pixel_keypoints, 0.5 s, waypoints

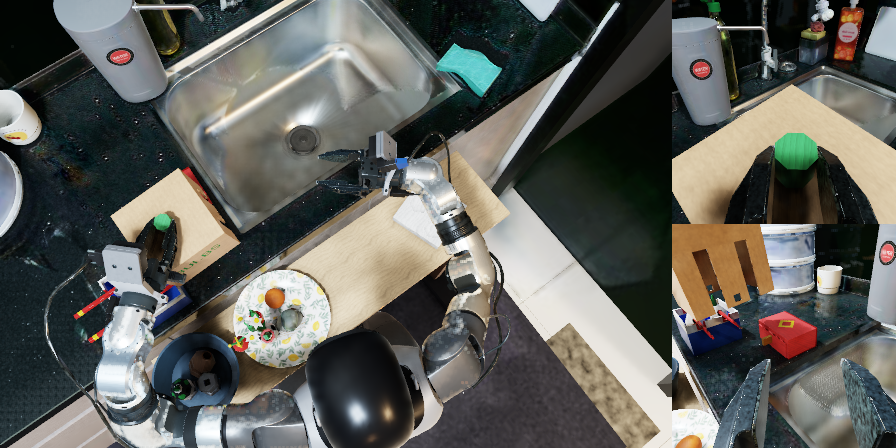R -21 -94 982, -100 -7 -5, 5 -95 31, 44. L -256 2 835, 15 -89 43, 99 14 -5, 24. Camera 1070, 0 -30 -95

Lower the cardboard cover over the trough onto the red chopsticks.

R556427500487447499489393501 L252666477285547484272544483
